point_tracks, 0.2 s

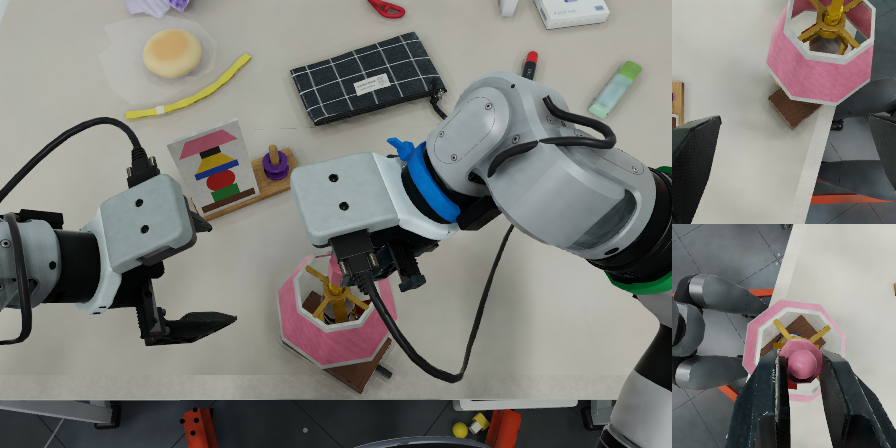R 8 32 422, -53 52 67, -30 -86 42, 21. L -104 40 445, 67 9 74, 33 85 -41, 82. Camera 671, 0 -44 -90
0: (447.6, 177.7, 0.342)
1: (354.3, 288.4, 0.414)
2: (338.3, 242.5, 0.431)
10: (59.7, 266.5, 0.357)
11: (226.1, 328.7, 0.424)
12: (197.3, 219.8, 0.466)

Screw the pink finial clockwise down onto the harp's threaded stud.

0: (428.7, 169.0, 0.341)
1: (339.6, 273.1, 0.418)
2: (331.5, 251.1, 0.426)
10: (59.3, 266.1, 0.357)
11: (225.9, 328.7, 0.424)
12: (197.0, 219.1, 0.466)
